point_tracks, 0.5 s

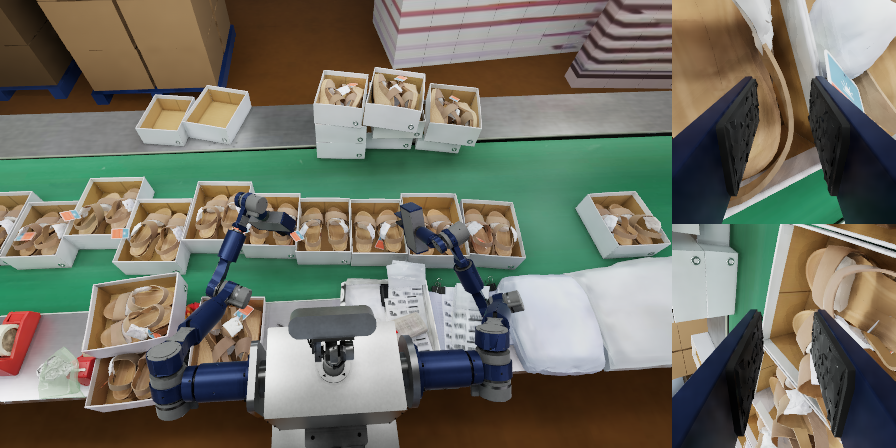R 232 -22 1328, -22 -27 94, 22 92 32, 25. L -182 40 1406, 39 38 84, 90 5 -44, 27. Camera 1300, 1 -56 -83
0: (412.8, 227.1, 1.215)
1: (398.2, 212.1, 1.321)
2: (400.2, 223.6, 1.335)
10: (272.7, 222.3, 1.306)
11: (294.2, 234.7, 1.396)
12: (284.1, 233.9, 1.417)

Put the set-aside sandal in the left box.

10: (262.0, 206.6, 1.243)
11: (285.1, 220.6, 1.334)
12: (275.0, 220.0, 1.353)
